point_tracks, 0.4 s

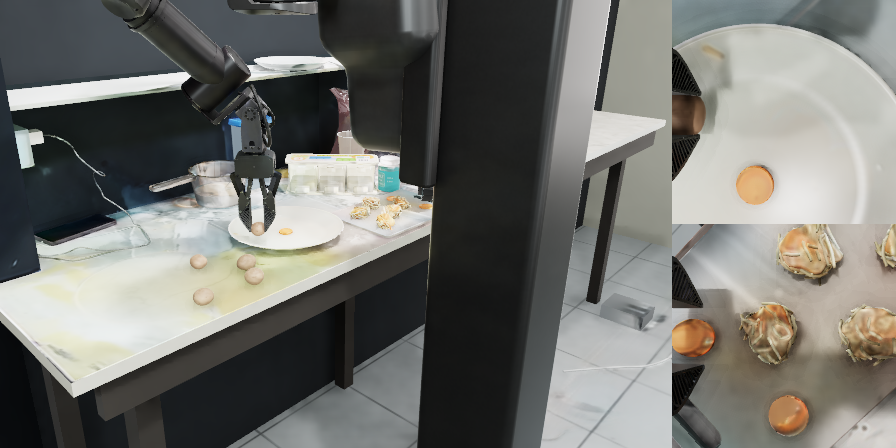R 222 -75 1503, -1 93 36, -2 -36 93, 40. L -168 1 1297, -1 93 36, 100 0 2, 27. Camera 517, 1 -93 -36
0: (428.5, 146.9, 1.460)
1: (427.1, 197.9, 1.475)
2: (423.3, 190.3, 1.531)
10: (255.7, 170.9, 1.254)
11: (269.1, 224.6, 1.298)
12: (247.1, 224.7, 1.297)

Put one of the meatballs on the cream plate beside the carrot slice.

0: (428.9, 155.2, 1.467)
1: (428.1, 205.9, 1.482)
2: (424.2, 198.0, 1.539)
10: (257.1, 178.8, 1.258)
11: (269.0, 232.1, 1.302)
12: (250.3, 232.3, 1.301)
